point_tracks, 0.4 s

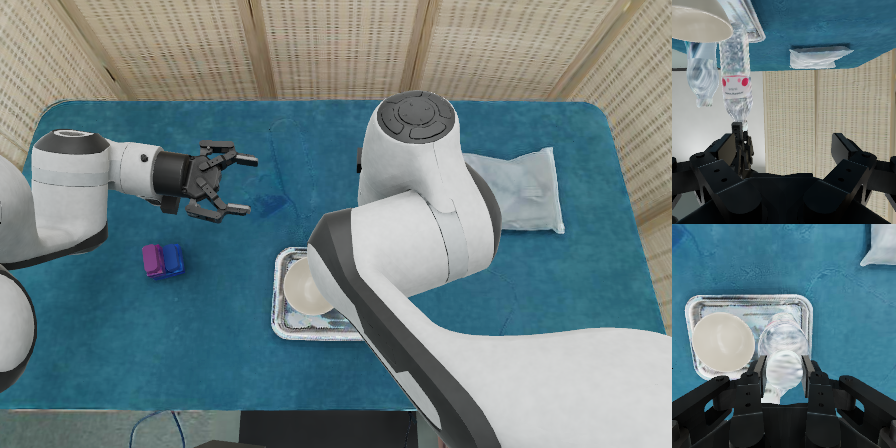R 72 31 676, 0 39 92, 100 3 -2, 30. L -150 -68 741, 98 13 13, 8 -93 35, 85. Camera 867, 0 -36 -93
0: (389.3, 212.2, 0.565)
1: (365.3, 242.9, 0.676)
2: (396.4, 243.8, 0.675)
10: (180.3, 175.4, 0.726)
11: (255.0, 159.0, 0.760)
12: (246.1, 212.9, 0.723)

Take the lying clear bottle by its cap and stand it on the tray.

0: (387.7, 217.0, 0.566)
1: (373.1, 245.2, 0.678)
2: (385.8, 245.6, 0.678)
10: (176.8, 174.1, 0.725)
11: (252.0, 158.8, 0.758)
12: (242.0, 212.3, 0.720)
